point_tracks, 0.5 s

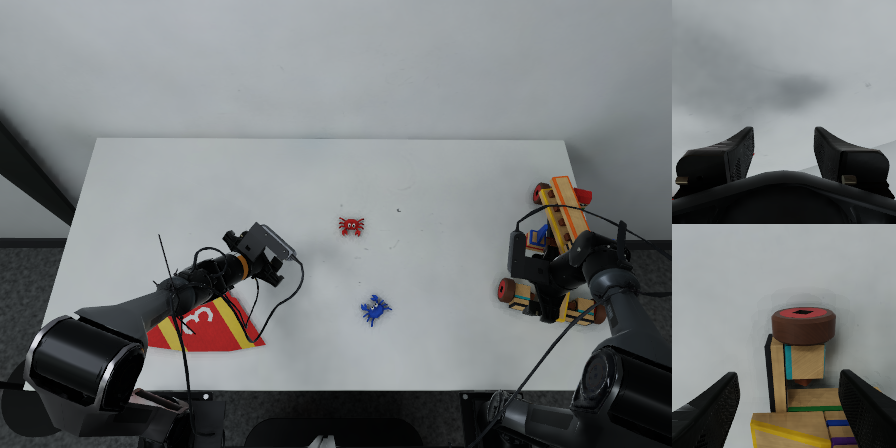R 387 138 834, -4 42 91, 26 -87 42, 69. L -138 54 890, 33 -18 92, -75 -65 14, 52. Camera 884, 1 -42 -91
0: (563.0, 274.7, 0.725)
1: (529.5, 315.0, 0.816)
2: (532.3, 272.9, 0.853)
10: (239.6, 264.9, 0.779)
11: (258.3, 238.2, 0.895)
12: (283.1, 260.6, 0.885)

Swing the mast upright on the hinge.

0: (561.6, 275.1, 0.732)
1: (529.1, 314.9, 0.823)
2: (531.5, 273.2, 0.860)
10: (239.6, 264.9, 0.779)
11: (258.3, 238.2, 0.895)
12: (283.1, 260.7, 0.885)
